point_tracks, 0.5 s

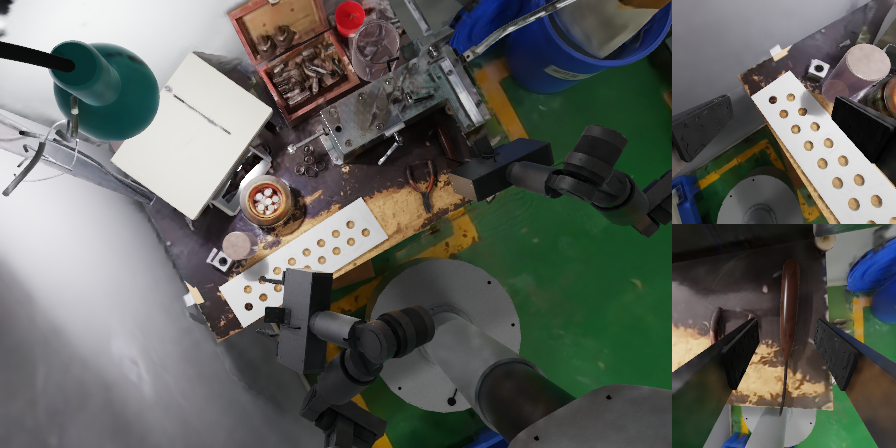R 267 -140 975, -29 -28 92, 89 -43 15, 48. L -134 159 896, -61 -2 79, 9 -99 5, 92. Camera 1025, 0 -3 -100
0: (496.4, 167.4, 0.865)
1: (448.2, 164.7, 0.970)
2: (475.8, 151.4, 0.980)
10: (301.0, 317.0, 0.801)
11: (269.7, 277.2, 0.899)
12: (264.1, 335.0, 0.894)

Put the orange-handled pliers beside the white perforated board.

0: (500.3, 165.4, 0.842)
1: (450.2, 162.6, 0.946)
2: (478.2, 149.1, 0.957)
